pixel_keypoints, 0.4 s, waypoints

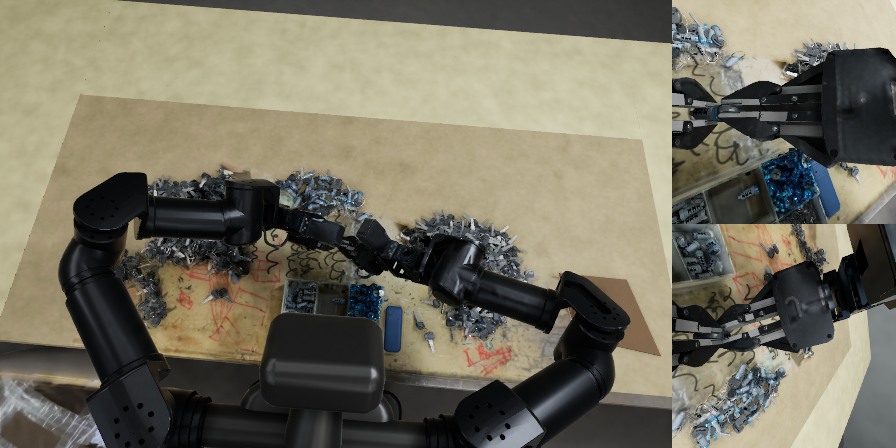R 19 53 1118, -71 -17 68, 50 -81 32, 6. L -18 43 1141, 52 30 80, -34 93 -13, 12. Camera 1200, 2 -38 -93

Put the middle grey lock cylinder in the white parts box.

R542546507502536508506527506 L466504498493532499495521497
